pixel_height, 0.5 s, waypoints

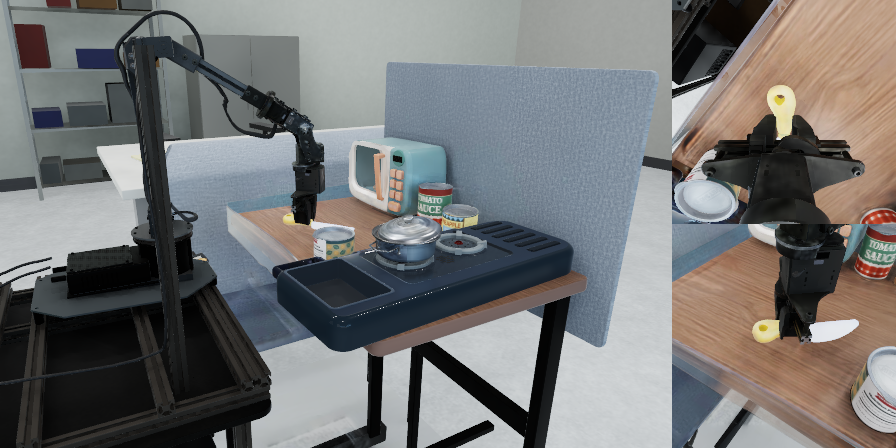R -55 285 871, 2 100 0, 33 -1 95, 18. Camera 331, 0 32 95, 100 0 0

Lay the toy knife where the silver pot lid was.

R315204037501471499482
